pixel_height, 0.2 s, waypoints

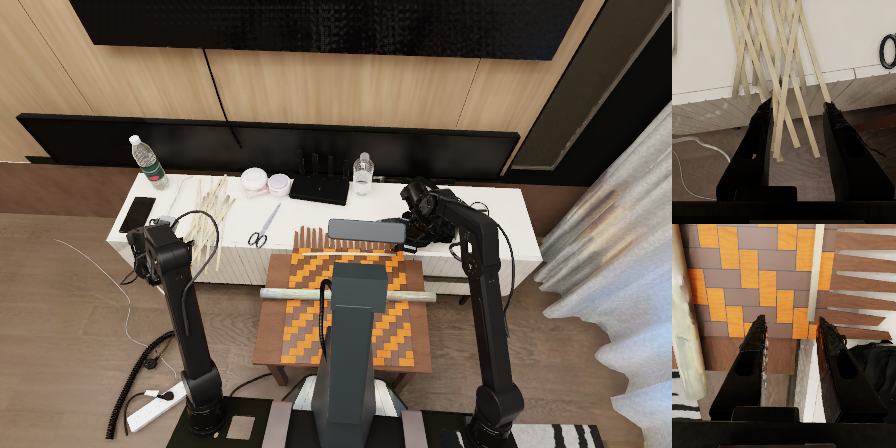R 182 927 557, -38 93 0, 1 0 100, 29. L -440 924 563, 15 61 78, 98 1 -19, 35. Camera 1049, 1 83 56, 100 -1 0

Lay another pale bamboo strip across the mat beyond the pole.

R394245122501500500501 L185248106476505504481
